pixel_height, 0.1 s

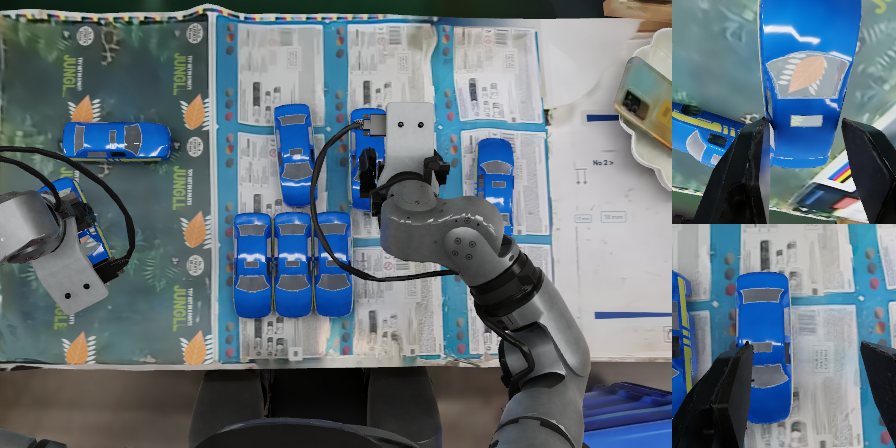R 99 784 184, 2 81 58, 100 -2 0, 59. L -271 781 100, -9 99 13, -89 -2 -46, 40. Camera 865, 3 99 13, 100 -3 0

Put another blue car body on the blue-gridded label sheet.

R407156082498500501501 L078215096501504499493
